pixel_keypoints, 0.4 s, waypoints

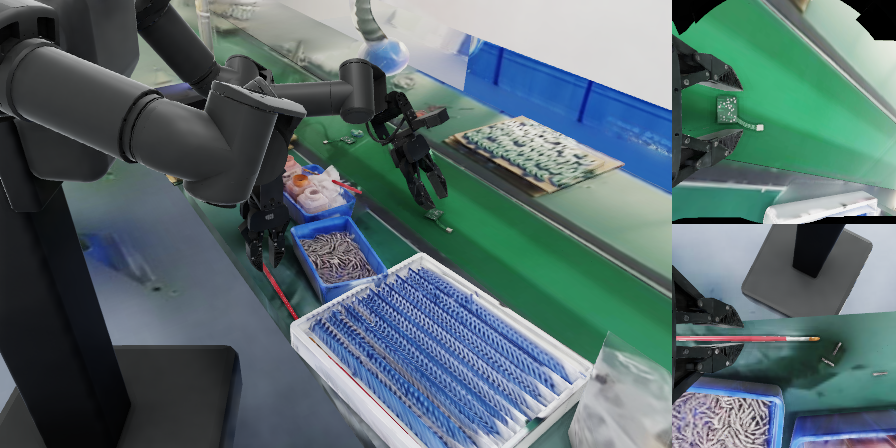R -133 73 1096, -6 76 65, 89 -26 38, 23. L 234 -54 1291, 48 86 15, -60 45 -66, 57. Camera 736, 1 -82 -58

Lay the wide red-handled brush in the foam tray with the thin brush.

R433505515425576515442567513 L576398500591477498608454502
